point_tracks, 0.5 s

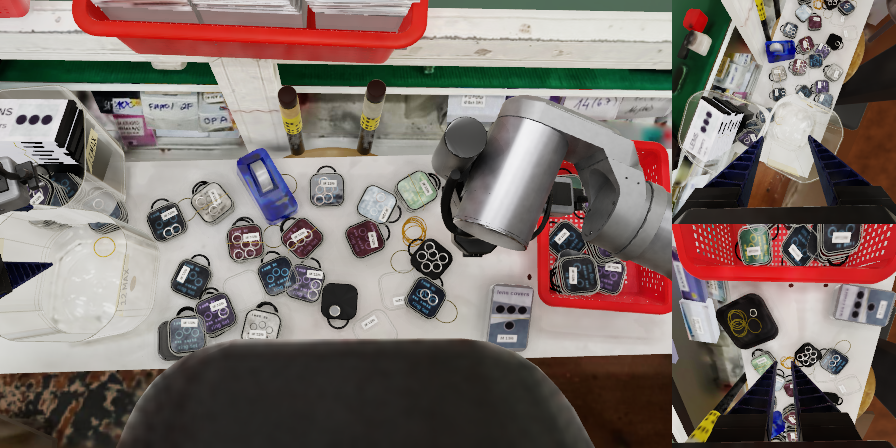R 162 -11 817, 10 11 99, 1 99 -11, 22. L -325 13 675, 37 2 93, 39 91 -18, 67. Camera 887, 0 -19 -98
0: (471.0, 202.4, 0.698)
1: (459.7, 199.6, 0.819)
2: (460.8, 231.9, 0.814)
10: (-74.7, 235.7, 0.564)
11: (46.9, 273.2, 0.668)
12: (22.4, 199.7, 0.683)

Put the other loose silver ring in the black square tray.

0: (375.4, 282.5, 0.690)
1: (367.9, 275.1, 0.812)
2: (372.6, 307.7, 0.804)
10: (-74.8, 235.9, 0.564)
11: (46.8, 273.0, 0.668)
12: (22.5, 200.1, 0.683)
